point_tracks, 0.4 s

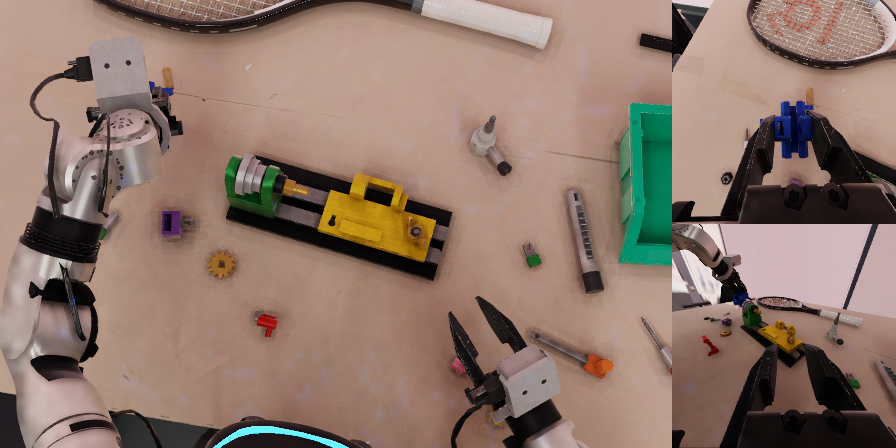R 134 91 842, -48 -82 31, 88 -47 11, 29. L -212 -137 901, -15 -47 87, 98 -16 9, 33. Camera 936, 0 -28 -96
0: (535.0, 420.9, 0.805)
1: (448.4, 326.2, 0.840)
2: (489.9, 302.9, 0.845)
10: (133.1, 139.6, 0.797)
11: (164.2, 93.7, 0.904)
12: (114.9, 100.8, 0.899)

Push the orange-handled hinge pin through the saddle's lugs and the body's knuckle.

0: (535.0, 421.7, 0.806)
1: (449.5, 326.5, 0.841)
2: (490.7, 303.8, 0.847)
10: (140.9, 130.2, 0.765)
11: (180.3, 87.7, 0.870)
12: (161.2, 85.5, 0.870)
